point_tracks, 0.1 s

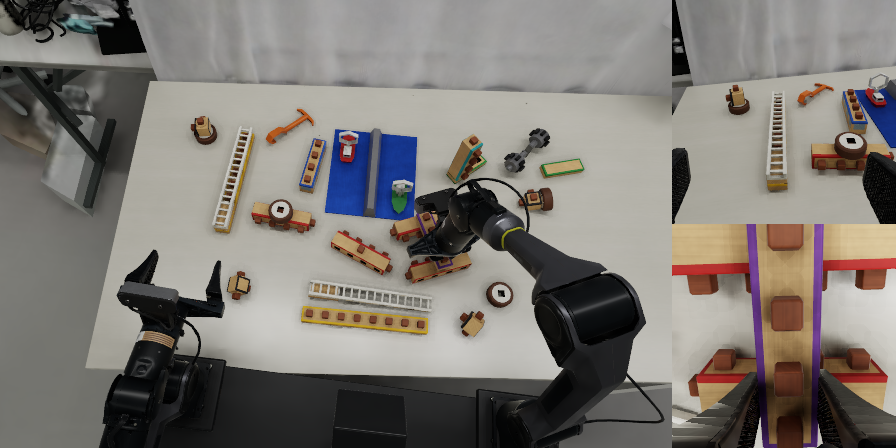R 212 56 947, -3 37 93, 95 -26 14, 31. L -251 68 777, 11 -79 60, 98 17 4, 100. Camera 950, 2 -39 -92
0: (456.1, 230.6, 0.836)
1: (428.4, 255.0, 0.944)
2: (451.4, 248.2, 0.951)
10: (161.1, 331.0, 0.704)
11: (221.2, 270.5, 0.779)
12: (149.7, 258.3, 0.774)

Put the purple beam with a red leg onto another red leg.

0: (456.3, 233.1, 0.843)
1: (435.8, 255.2, 0.953)
2: (444.9, 252.7, 0.956)
